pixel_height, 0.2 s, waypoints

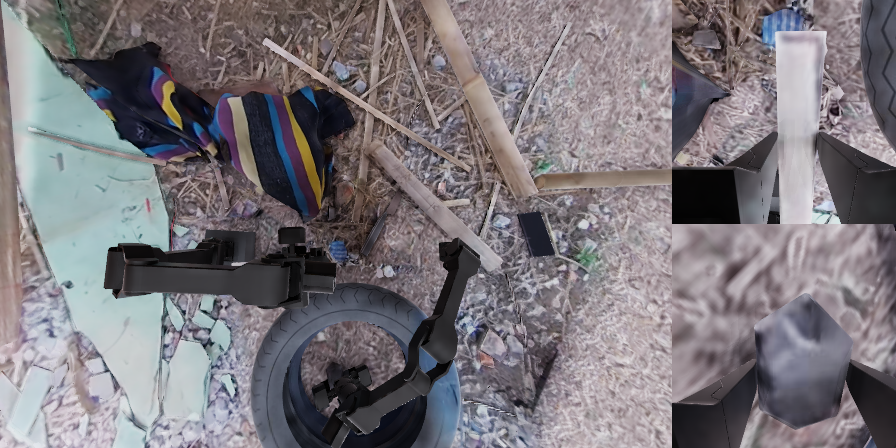R 3 789 -486, -25 94 -24, -92 -31 -23, 53. L -98 598 -74, 3 100 -1, 6 -1 -100, 23. Camera 834, 0 100 5, 100 0 0

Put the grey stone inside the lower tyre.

R336376037499500500519 L298213229500450502477
